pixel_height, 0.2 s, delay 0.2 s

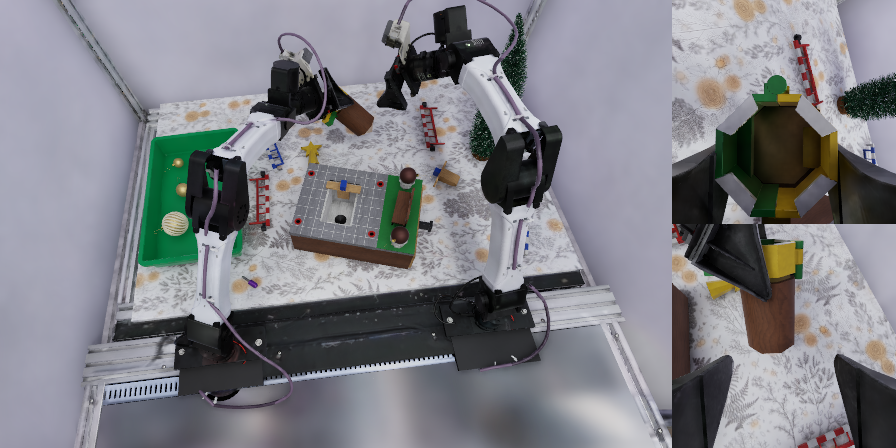R 105 648 700, -81 49 31, 31 -10 95, 84. L -6 722 721, 65 38 66, 67 -70 -25, 67. Camera 881, -2 89 46, 100 2 0

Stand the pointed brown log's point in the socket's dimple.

R436129166466515436468 L339117198522541520460
